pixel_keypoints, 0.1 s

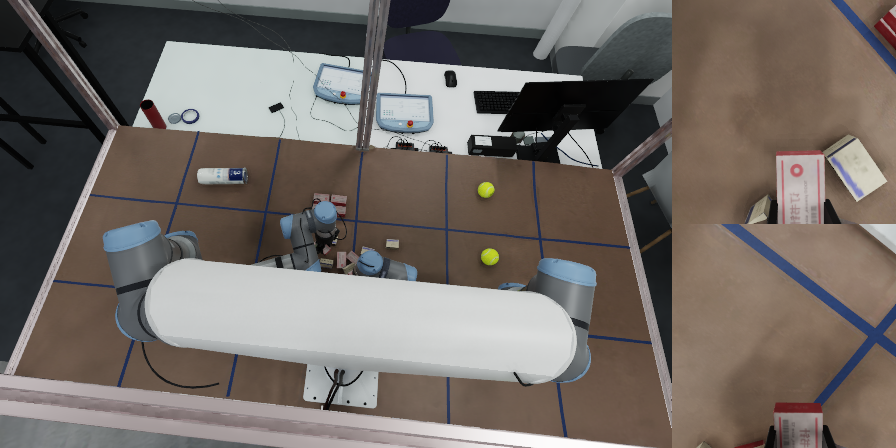R 84 215 1557, -10 31 95, -85 46 -24, 38. L -46 97 1620, -3 45 89, 73 -60 33, 38. Camera 1573, 1 -43 -90

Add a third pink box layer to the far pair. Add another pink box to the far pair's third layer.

R526573500524580497519584503 L489516499491533495486537503
